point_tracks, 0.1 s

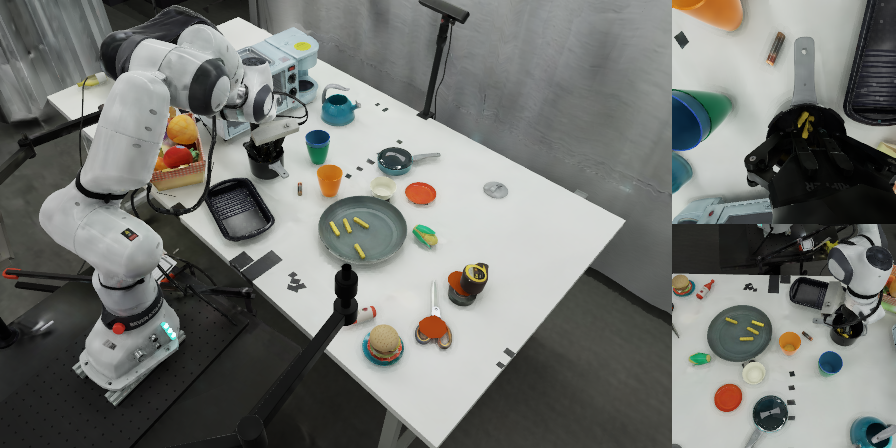R -217 -200 1625, 0 68 74, -87 37 -34, 23. Camera 1110, 0 -68 -74
0: (263.0, 129.3, 1.536)
1: (273.2, 158.1, 1.632)
2: (260.9, 162.6, 1.617)

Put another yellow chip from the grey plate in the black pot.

0: (266.5, 118.7, 1.492)
1: (278.5, 148.2, 1.589)
2: (262.4, 154.1, 1.571)
